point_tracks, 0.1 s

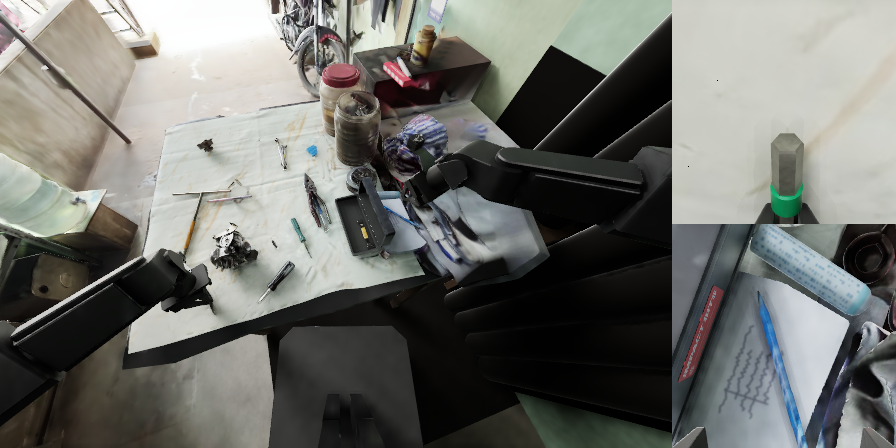R 196 -83 539, -24 15 96, 81 -51 28, 56. L -330 194 545, 13 63 77, 80 -52 29, 8. Base. Camera 580, -1 -50 -87
0: (448.6, 173.2, 0.424)
1: (402.4, 198.4, 0.528)
2: (423.8, 184.4, 0.550)
10: (174.0, 279.5, 0.453)
11: (212.8, 296.0, 0.550)
12: (202.2, 302.8, 0.541)
base: (0.000, 0.000, 0.000)

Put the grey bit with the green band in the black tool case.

0: (448.7, 173.2, 0.424)
1: (402.2, 198.5, 0.528)
2: (424.0, 184.3, 0.550)
10: (172.6, 279.5, 0.450)
11: (210.2, 297.5, 0.544)
12: (202.5, 302.5, 0.538)
